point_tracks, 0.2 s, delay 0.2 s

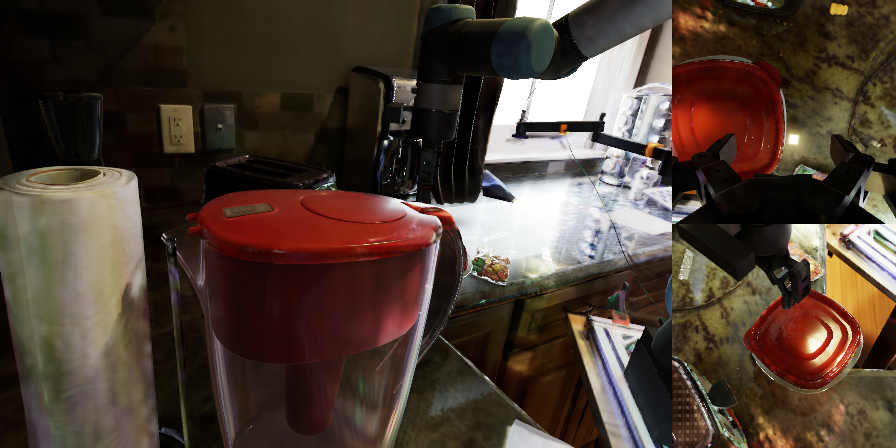R 156 -48 724, -6 93 37, 23 -35 91, 85. Camera 370, 6 -93 -37
0: (432.6, 129.7, 0.679)
1: (421.5, 206.4, 0.676)
2: (423.6, 189.4, 0.771)

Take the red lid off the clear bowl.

0: (432.8, 131.6, 0.680)
1: (422.2, 208.3, 0.676)
2: (424.1, 191.2, 0.772)
